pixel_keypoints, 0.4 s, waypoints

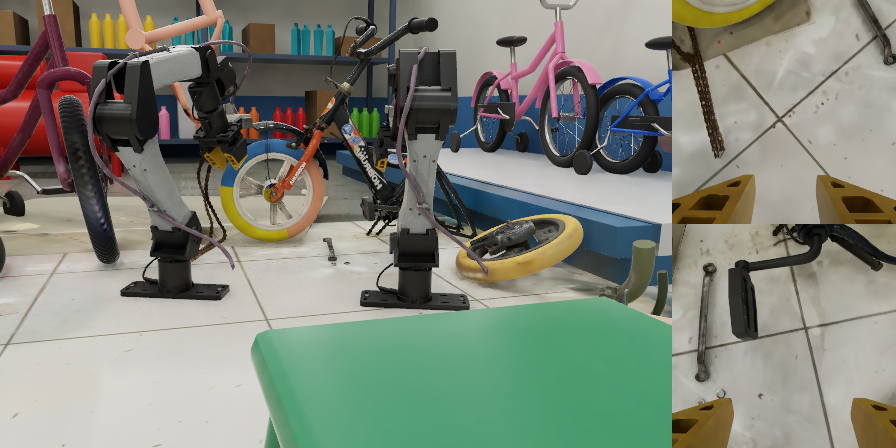R 142 -134 1333, -7 70 71, 100 0 9, 60. L -235 -132 1276, 20 79 58, 91 7 -41, 30. Camera 361, 1 -98 -20

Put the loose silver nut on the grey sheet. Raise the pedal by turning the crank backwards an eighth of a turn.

R545407541518460540553460546 L425402516451472507437469512
